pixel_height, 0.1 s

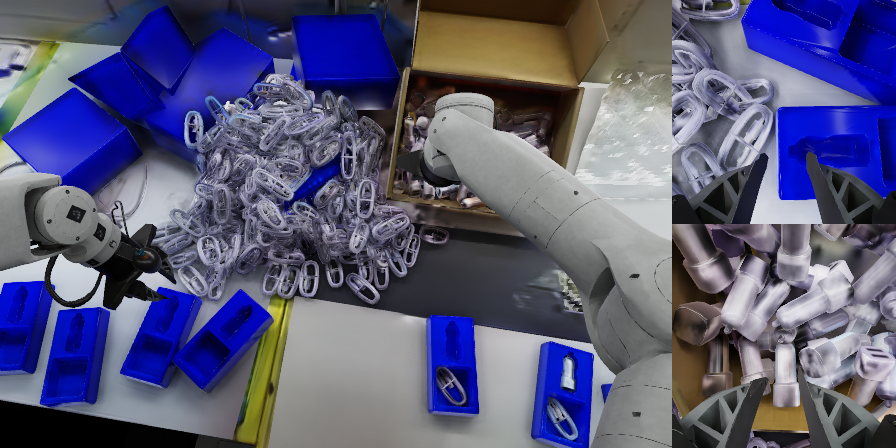R 181 734 466, 4 94 35, 99 0 -12, 28. L -301 780 261, 33 94 -9, -26 0 -97, 35. Camera 838, 0 90 45, 100 0 0

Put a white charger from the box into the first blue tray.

R431182090500499500499 L169287057500500500502
